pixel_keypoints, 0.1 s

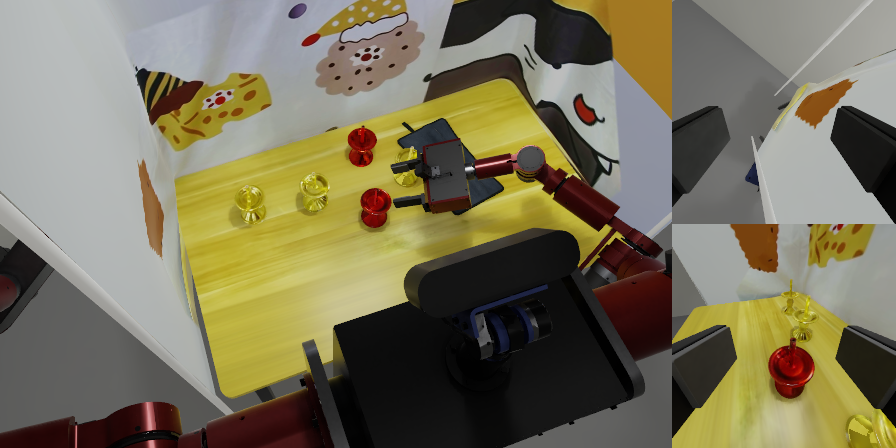R 138 -85 1182, -94 17 30, -1 -88 47, 77. L -435 65 804, -19 -10 98, 60 -80 3, 78. Camera 1169, 0 -47 -88

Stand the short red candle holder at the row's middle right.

R617426500564469501561417499 L179590500229527500191602500
